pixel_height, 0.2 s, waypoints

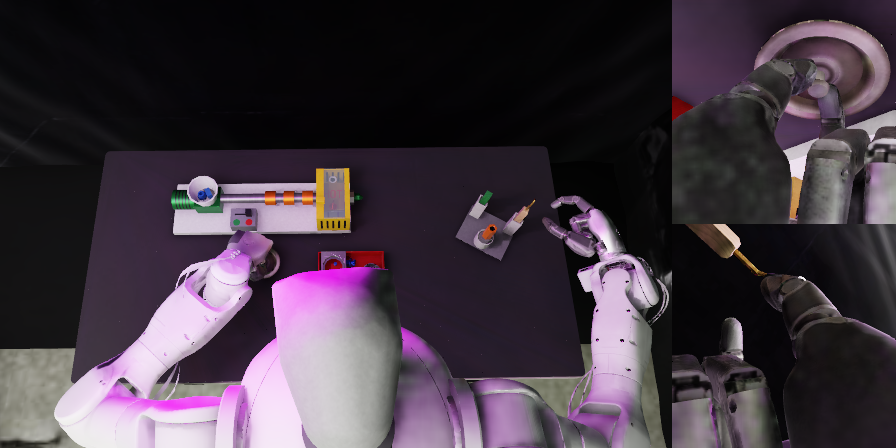R 474 1084 426, -74 45 50, -55 2 -84, 29, tips -50 -74 200, -47 -111 199, -28 -77 98, -6 -78 91, 12 -85 82. L -173 1238 360, 1 100 0, 0 0 100, 10, tips -42 87 192, -43 105 192, -26 79 99, -6 81 93, 13 86 83. Camera 1262, 0 94 35, 100 0 0

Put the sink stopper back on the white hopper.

R551214178500500500501t500500500i500500500l500500500 L264261037500500500490t500500500m500500500r500500500l500500500
